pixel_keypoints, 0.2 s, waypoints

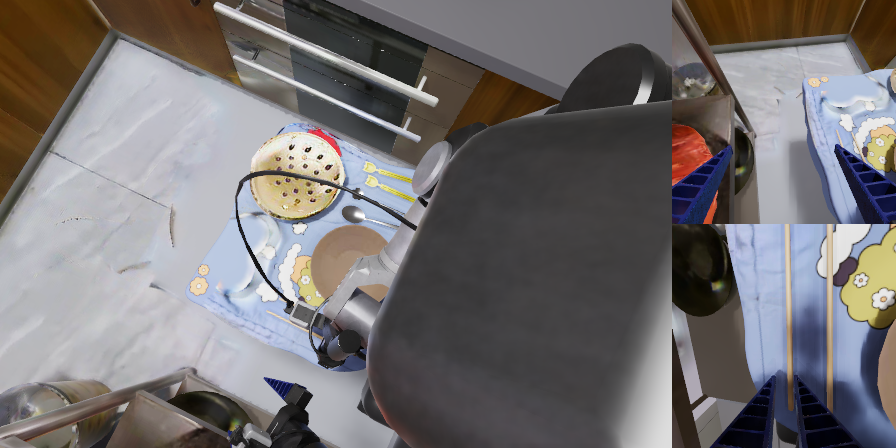R -7 247 1028, -24 35 91, 42 -81 42, 20. L -147 313 845, -66 -33 67, 55 -82 14, 103. Camera 1093, 0 -18 -98

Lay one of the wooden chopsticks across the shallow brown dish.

R513665506492693503501663506
